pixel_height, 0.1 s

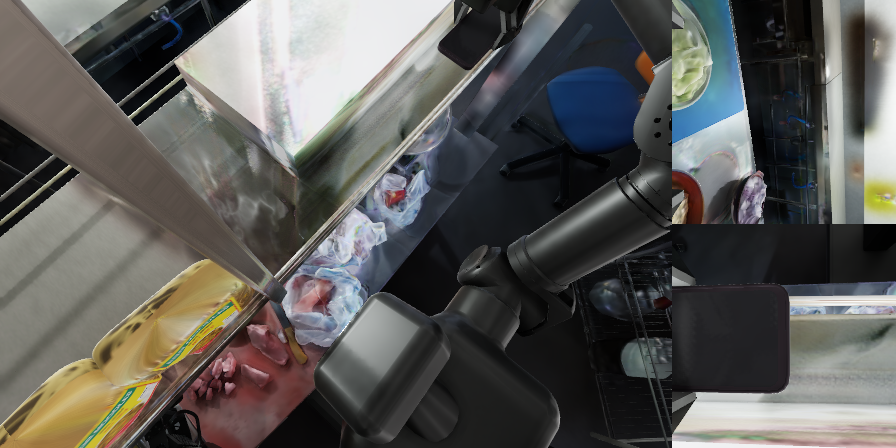R 256 491 531, -5 100 4, -75 -7 66, 75. L -443 891 -37, -55 28 79, 82 1 57, 107. Camera 1108, 0 95 32, 100 0 0

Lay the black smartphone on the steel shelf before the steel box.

R476029617499500500459
